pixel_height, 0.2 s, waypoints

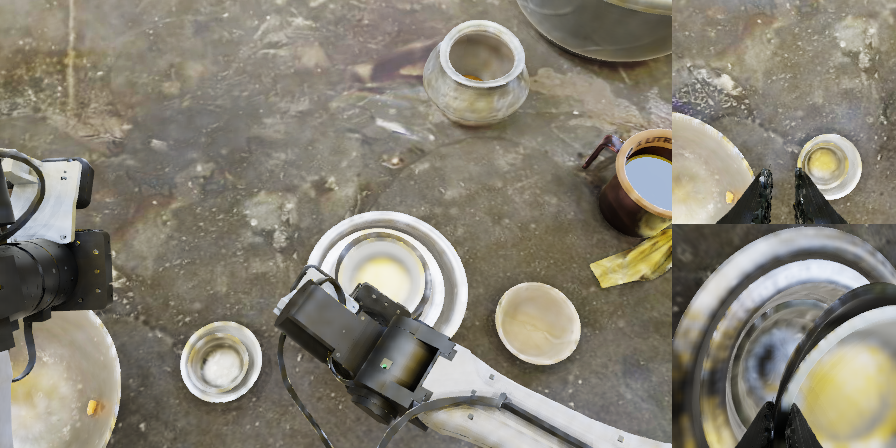R 28 709 203, -4 84 55, 56 -44 70, 8. L -241 528 201, 0 89 46, 100 -2 3, 14. Camera 825, 0 91 42, 100 0 0

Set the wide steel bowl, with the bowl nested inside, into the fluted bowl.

R360312109501500499492 L090262297500500500499
